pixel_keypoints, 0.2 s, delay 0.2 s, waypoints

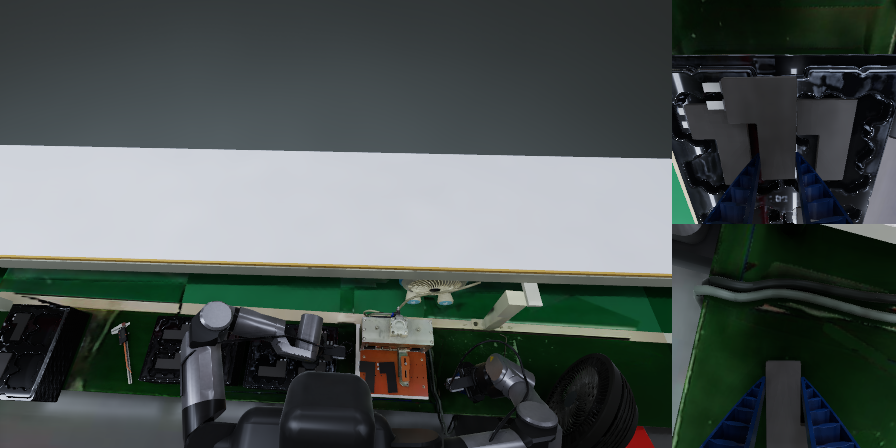R 439 575 1225, -25 52 81, -21 -85 48, 31. L -86 459 1196, 0 49 87, -5 87 -49, 31. Camera 1374, -1 -49 -87

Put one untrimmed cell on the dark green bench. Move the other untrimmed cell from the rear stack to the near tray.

R640732505623748507619730502 L473687505475704507476686502
